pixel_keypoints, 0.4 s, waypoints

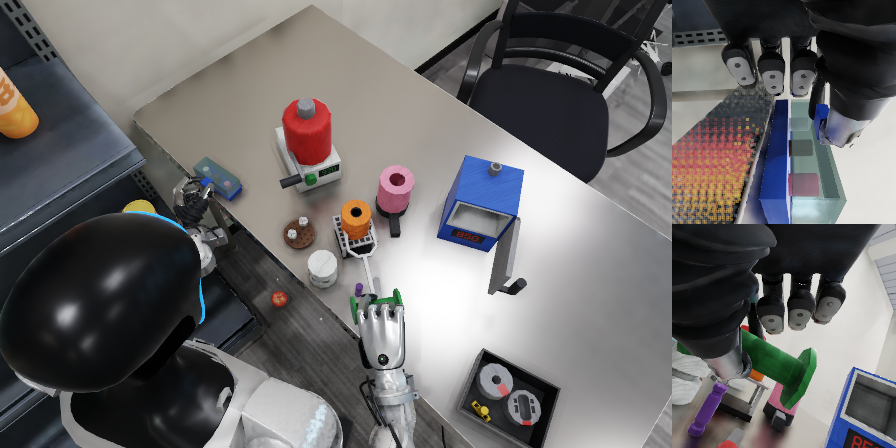R 64 136 714, -14 -34 93, 13 93 35, 20, tips 13 -87 136, 13 -121 134, 15 -88 86, 26 -92 78, 38 -100 70. L -264 -84 878, 58 -80 14, -76 -48 43, 18, tips 7 87 129, 7 122 128, 11 95 81, 26 99 78, 41 102 69. Camera 781, 0 -45 -89

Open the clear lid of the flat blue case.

R558688500538615505538629495t500500500i500500500l500500500 L330489450370425488379433493t500499500
